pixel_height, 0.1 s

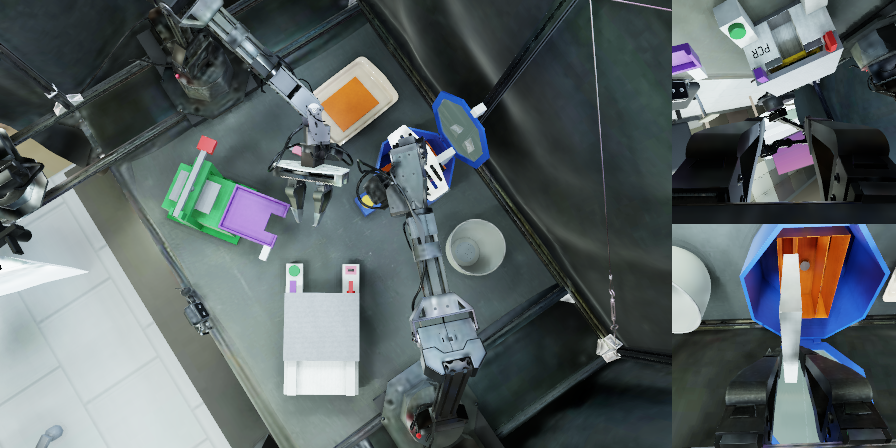R 206 1079 293, 33 93 15, -52 4 85, 14. L -44 1080 180, -1 48 -87, 91 -35 -21, 31. Camera 1283, 1 99 16, 100 -1 0

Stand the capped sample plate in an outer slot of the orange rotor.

R429168199498501500486 L303230195500492515501
